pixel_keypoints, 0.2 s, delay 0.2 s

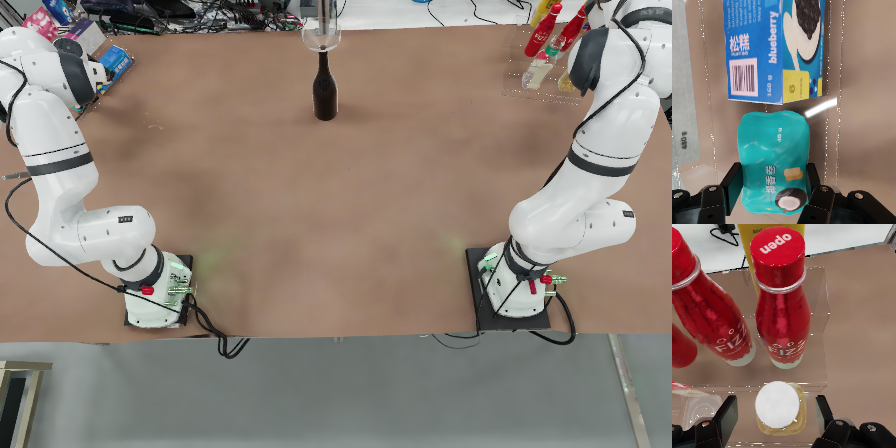R 833 -555 1262, 8 -13 99, 99 14 -6, 70. L -920 -455 1379, -49 10 86, 75 55 36, 57. Camera 1158, -1 -37 -93

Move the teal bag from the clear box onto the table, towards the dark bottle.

R776228503740245502766249502 L244291512255319510237301513
